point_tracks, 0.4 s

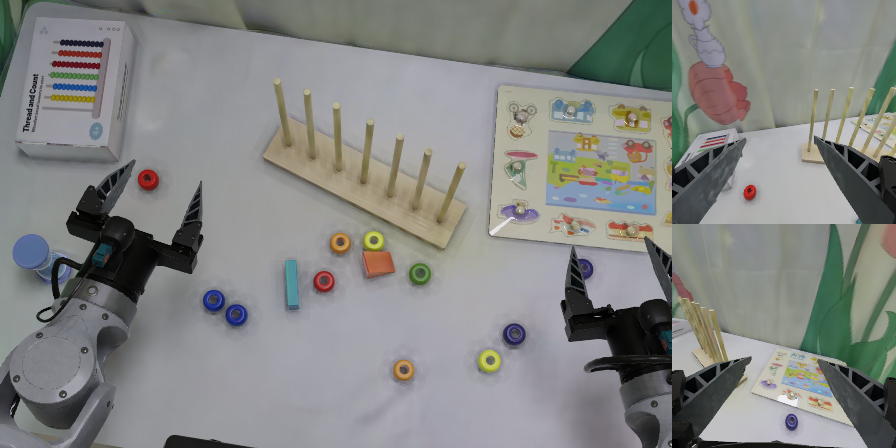R 302 30 918, -11 -84 53, 99 -13 0, 78. L -192 -48 945, 29 -81 51, 95 30 -6, 78. Camera 1092, 0 -28 -96
0: (644.7, 352.8, 0.855)
1: (567.1, 257.0, 0.918)
2: (656.5, 245.6, 0.918)
10: (120.8, 271.1, 0.883)
11: (206.5, 194.6, 0.942)
12: (124.2, 168.7, 0.948)

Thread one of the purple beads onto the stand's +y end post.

0: (643.0, 351.9, 0.866)
1: (580.7, 258.1, 0.934)
2: (638.0, 250.8, 0.934)
